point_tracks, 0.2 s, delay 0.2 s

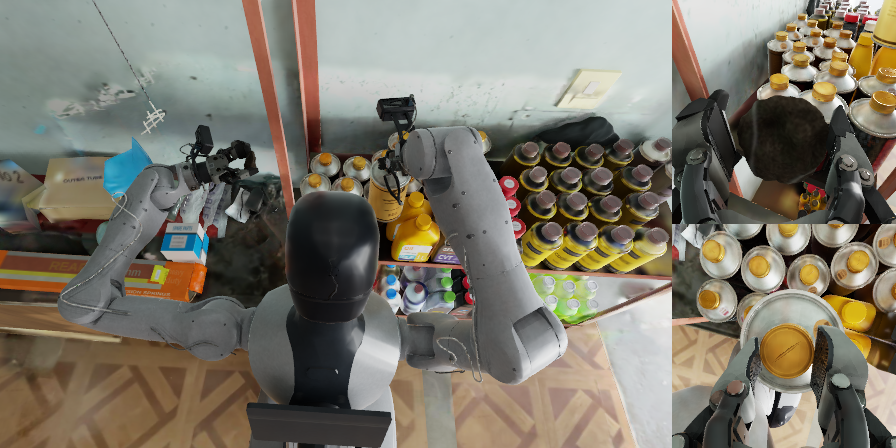R 124 -132 823, -18 -9 98, 98 -14 17, 39. L -225 -173 1000, 94 -31 15, 34 82 -46, 68. Camera 1331, 1 -47 -88
0: (413.3, 159.6, 0.706)
1: (379.6, 165.2, 0.818)
2: (404.9, 162.2, 0.828)
10: (207.3, 172.4, 0.983)
11: (255.8, 171.6, 0.980)
12: (247.9, 147.4, 1.021)

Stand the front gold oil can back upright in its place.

0: (421.8, 175.7, 0.697)
1: (394.2, 177.3, 0.812)
2: (402.9, 176.3, 0.816)
10: (203.8, 185.0, 0.999)
11: (250.4, 180.2, 1.019)
12: (245.8, 167.6, 1.041)
